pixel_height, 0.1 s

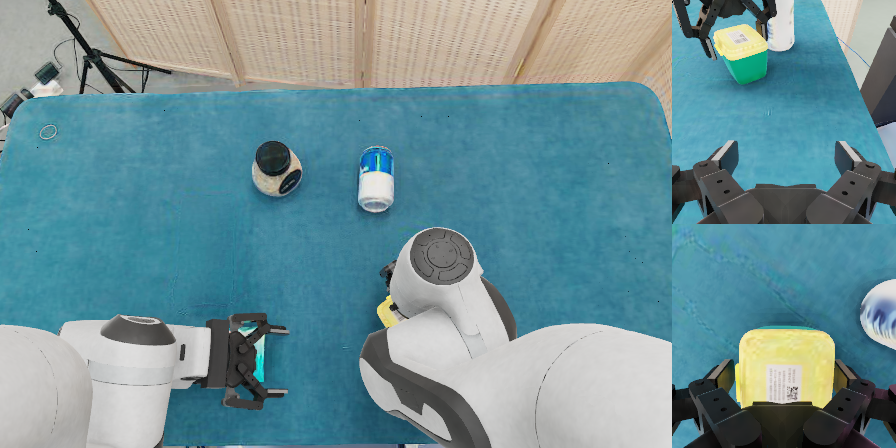R 103 834 154, 0 100 1, 55 0 -83, 85. L -109 817 67, 80 60 1, 1 0 -100, 85. Camera 884, -3 94 35, 100 3 0

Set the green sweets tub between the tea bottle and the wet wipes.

R408310049499500500460 L283362066500500500501
